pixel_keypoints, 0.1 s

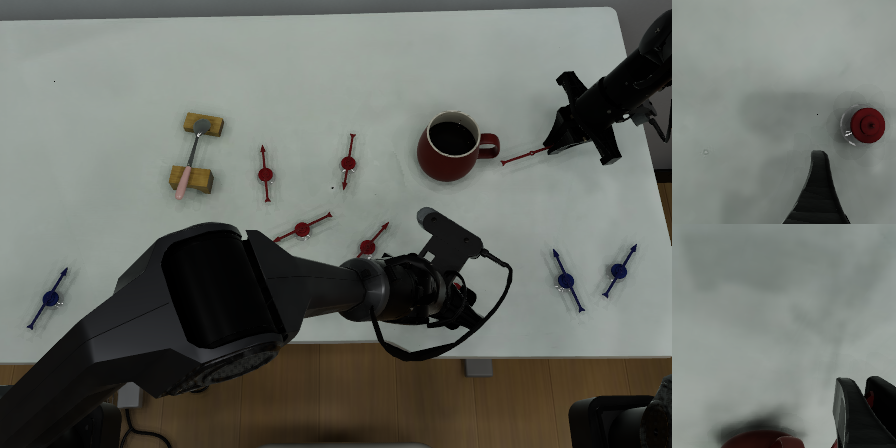R 327 -118 906, -35 44 83, 33 89 -33, 8. L 143 87 820, 37 8 93, 78 52 -35, 51. Camera 855, -1 -35 -94

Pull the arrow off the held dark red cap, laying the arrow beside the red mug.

R779298527720359525725376528 L568589488614605490562576492
